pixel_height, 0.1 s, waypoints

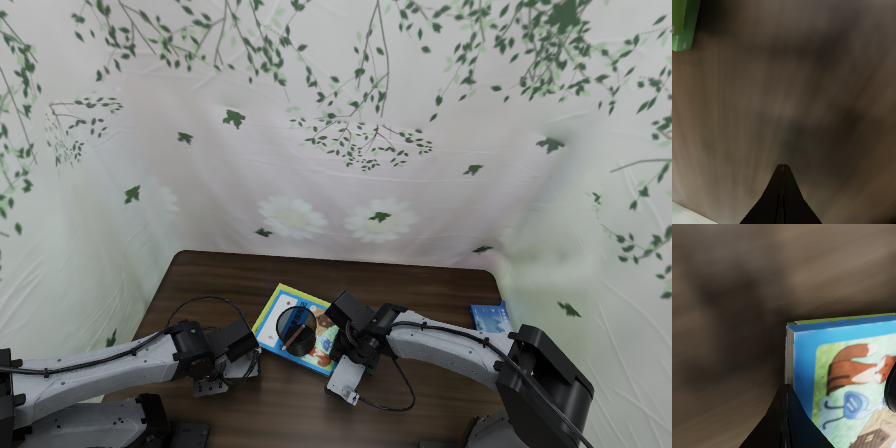R 41 770 285, -26 96 11, -90 -28 34, 0. L -251 783 266, -15 95 26, 17 29 -94, 0. Camera 826, 2 73 68, 100 -3 0

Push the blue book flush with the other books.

R340359056499503501500 L221370043516513518500
